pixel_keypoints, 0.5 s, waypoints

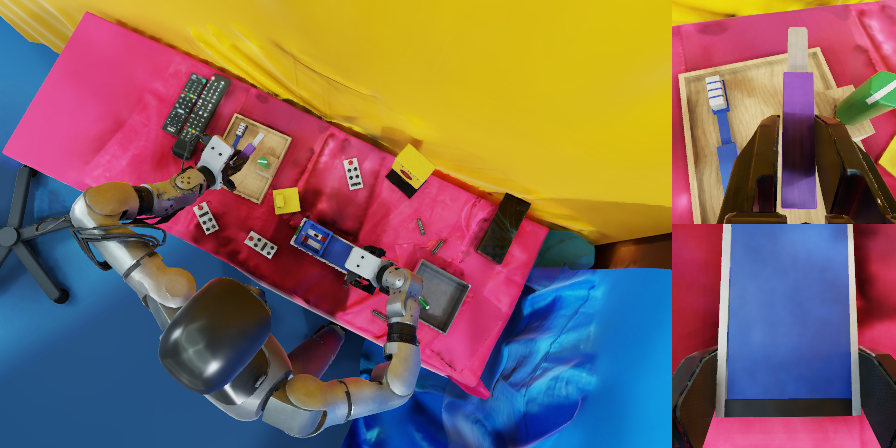R 48 90 1109, -54 -18 82, 48 -87 12, 66. L -210 -151 1081, 55 -48 68, 75 65 -14, 18. Camera 1131, 0 -14 -99

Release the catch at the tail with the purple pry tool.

R553580500516571502526545498 L370441516407412525400404522
